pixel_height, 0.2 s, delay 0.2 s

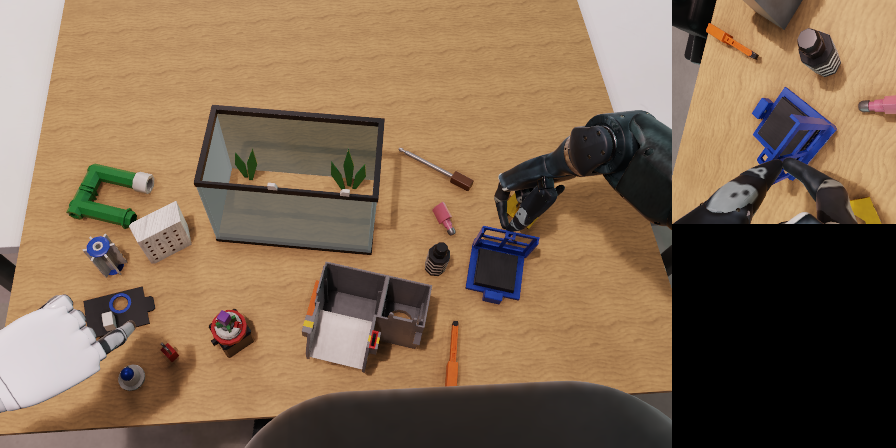R 242 794 395, -11 86 -50, -37 43 82, 0, tips 11 103 171, 12 128 179, -3 97 122, -22 100 124, -41 101 123. L -250 666 200, 12 83 54, 87 -35 35, 46, tips -10 90 176, -11 150 186, 4 98 123, 23 100 124, 41 103 123. Camera 886, 0 89 45, 100 0 0

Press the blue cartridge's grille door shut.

R504260076500501500500l500500500 L108338220500500500504t500501500i500500500l500500500
